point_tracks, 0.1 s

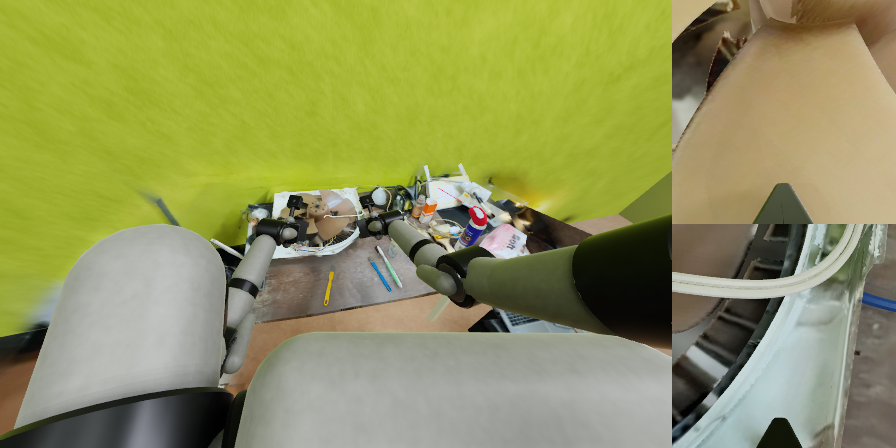R 110 14 871, -21 8 98, 95 -23 22, 0. L -130 17 806, 15 -1 99, 98 16 -15, 0. Base. Camera 702, 0 -69 -72
0: (376.1, 225.3, 0.754)
1: (362.0, 228.2, 0.869)
2: (366.7, 227.0, 0.874)
10: (287.4, 229.7, 0.687)
11: (302.4, 229.1, 0.804)
12: (297.0, 228.2, 0.807)
base: (0.000, 0.000, 0.000)

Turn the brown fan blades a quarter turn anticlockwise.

0: (376.3, 225.9, 0.754)
1: (362.0, 228.9, 0.869)
2: (366.7, 227.7, 0.874)
10: (292.3, 231.6, 0.681)
11: (306.3, 230.7, 0.798)
12: (300.9, 229.7, 0.801)
base: (0.000, 0.000, 0.001)
